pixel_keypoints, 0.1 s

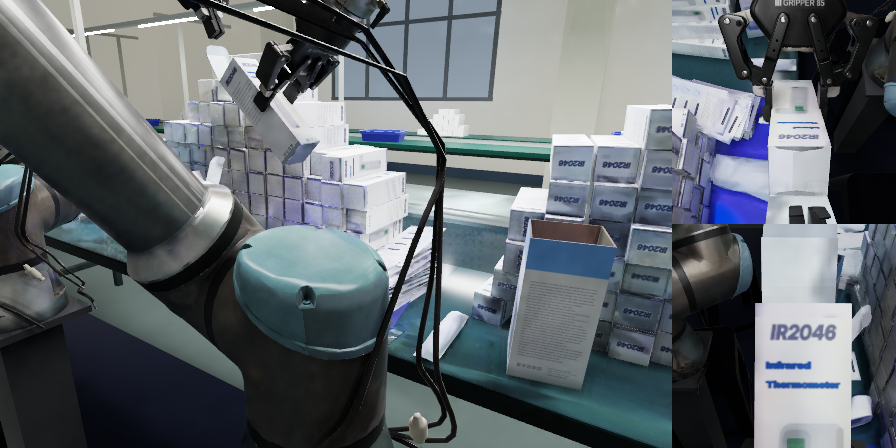R -91 -182 639, -59 57 58, 55 -24 80, 48. L -189 -303 669, 33 94 5, -55 24 -80, 6. Camera 347, 0 -96 -29

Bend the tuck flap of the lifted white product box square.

R484218500424318503452317497 L349120508369212503384215509
